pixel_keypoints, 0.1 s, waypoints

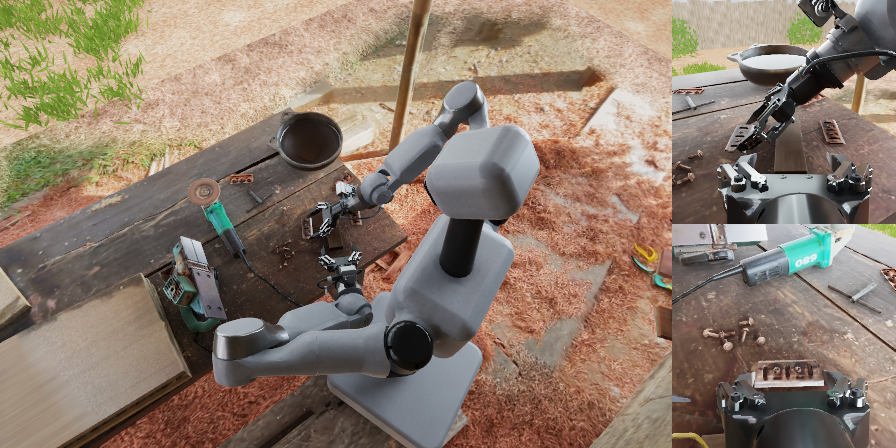R -94 13 1398, -74 41 53, -11 -85 51, 83. L 4 67 1321, -14 -57 81, 99 -13 8, 87. Camera 1228, 1 -51 -86

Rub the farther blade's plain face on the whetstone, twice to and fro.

R497483500472522502471488498 L507565495518525496483532495
